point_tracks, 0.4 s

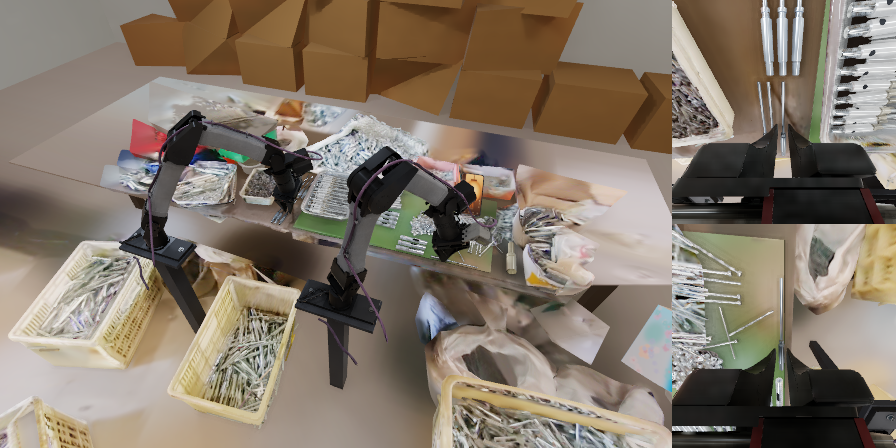R 332 98 1054, 44 74 52, -31 66 -68, 17. L -167 -55 1218, 10 45 89, 94 26 -23, 16. Camera 839, 0 -71 -71
0: (433.8, 227.3, 0.992)
1: (445.8, 251.8, 1.066)
2: (444.7, 260.5, 1.042)
10: (280.2, 189.9, 1.111)
11: (293.0, 209.5, 1.213)
12: (283.7, 207.0, 1.222)

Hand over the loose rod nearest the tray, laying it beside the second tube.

0: (437.1, 219.9, 0.969)
1: (452.3, 243.0, 1.043)
2: (451.0, 252.2, 1.020)
10: (280.5, 190.9, 1.114)
11: (290.9, 209.8, 1.218)
12: (285.8, 208.4, 1.223)
